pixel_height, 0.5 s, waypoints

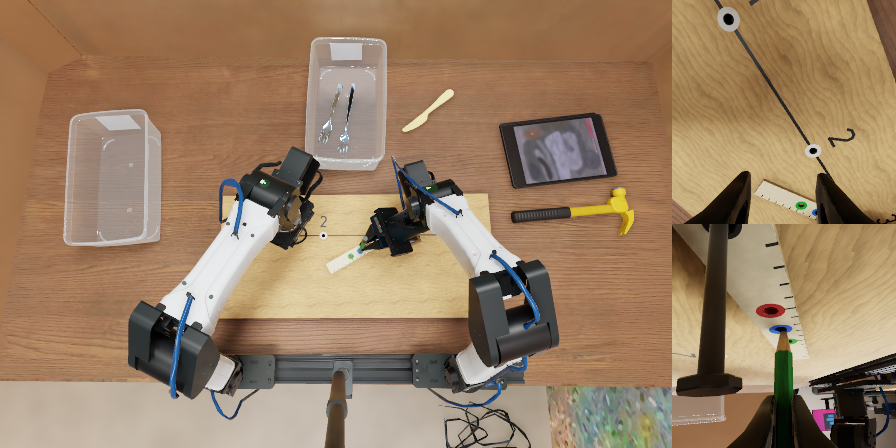R 50 839 124, -67 69 -27, 33 -4 -94, 10. L -106 790 156, 1 100 0, 52 0 86, 35. Camera 919, -2 98 20, 100 2 0

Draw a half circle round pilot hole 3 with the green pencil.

R383259071503476493490 L293227129500500500499
